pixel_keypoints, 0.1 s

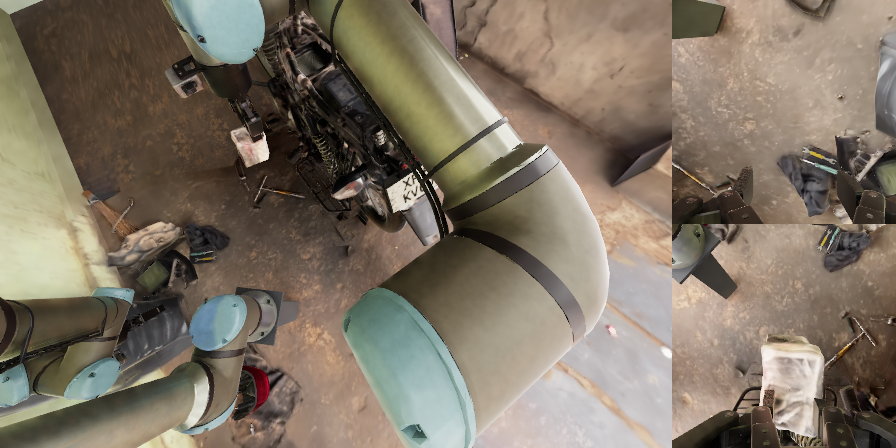R -192 -213 505, -3 36 93, -57 -77 28, 32. L -624 302 743, 8 -7 99, -89 45 10, 70. Camera 1220, -5 -33 -94

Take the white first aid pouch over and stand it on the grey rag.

R391307534414380534411372517 L278625486308605488328596487
